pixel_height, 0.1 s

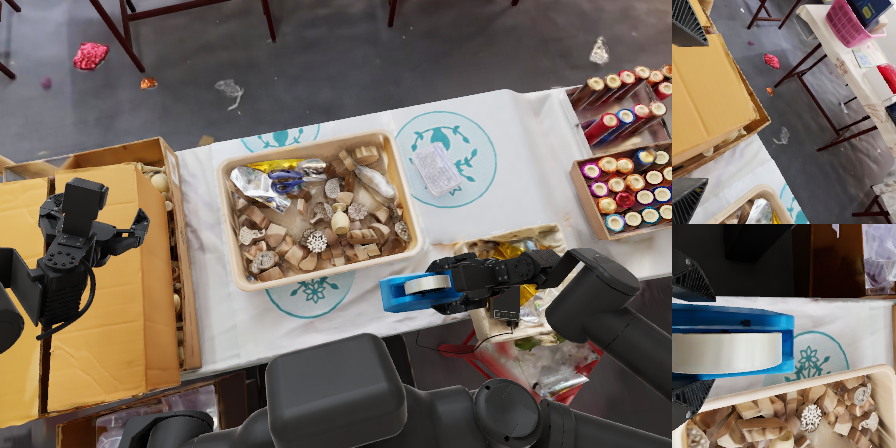R 208 902 109, -53 84 -7, -14 -1 99, 66. L -409 713 240, -18 67 72, 91 40 -15, 107. Camera 1119, 0 96 27, 100 0 0

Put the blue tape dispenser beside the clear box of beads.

R439263209502515500459 L109201406500500500501
